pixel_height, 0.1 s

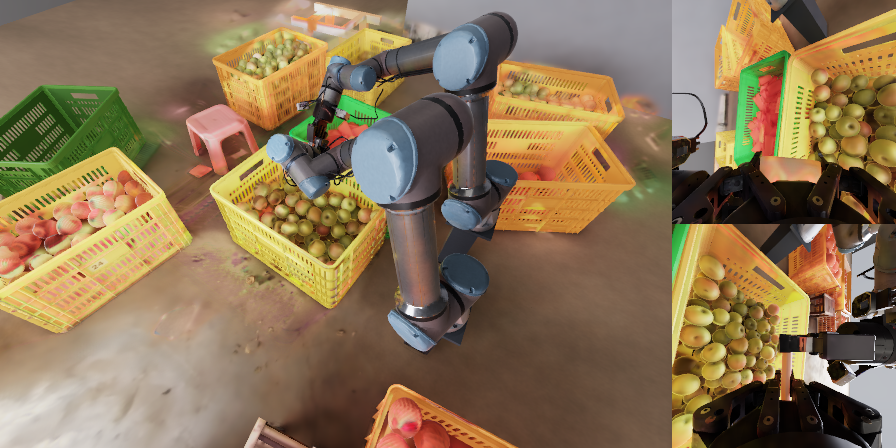R -89 723 875, -35 70 -62, -34 -71 -62, 14. L -42 746 839, 34 71 62, -34 71 -62, 82. Camera 1191, 0 80 60, 100 0 0

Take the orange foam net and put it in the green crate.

R311151468500500500486 L324162448501500500505
